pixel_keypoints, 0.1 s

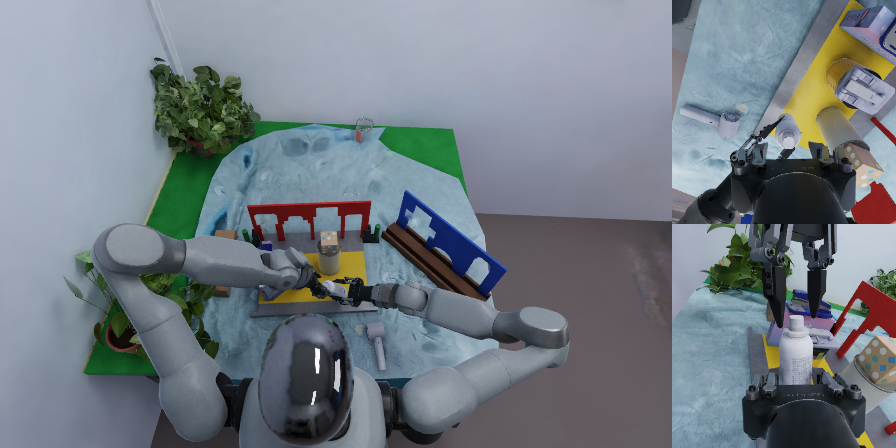R -18 215 1330, -81 -1 58, 18 -96 23, 43. L -37 192 1253, 34 27 90, -53 -74 42, 60. Camera 1397, 1 -55 -84

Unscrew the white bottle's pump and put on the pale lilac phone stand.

R525603500494601504495592496 L474584506482575507496610504
